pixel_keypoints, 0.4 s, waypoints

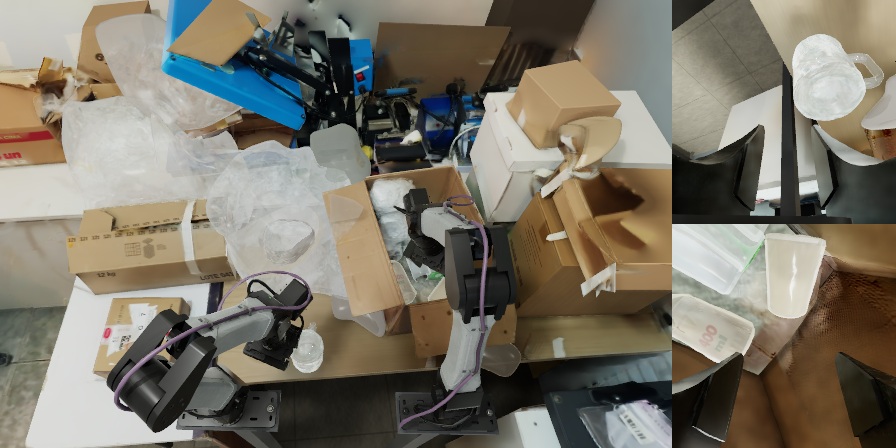R 258 117 1069, 46 39 80, 73 36 -59, 86. L -112 305 962, -10 51 85, 36 -78 51, 44. Camera 1149, 2 -55 -83

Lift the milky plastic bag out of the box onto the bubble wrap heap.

R591571561587575556622605552 L452674500459673502445716498
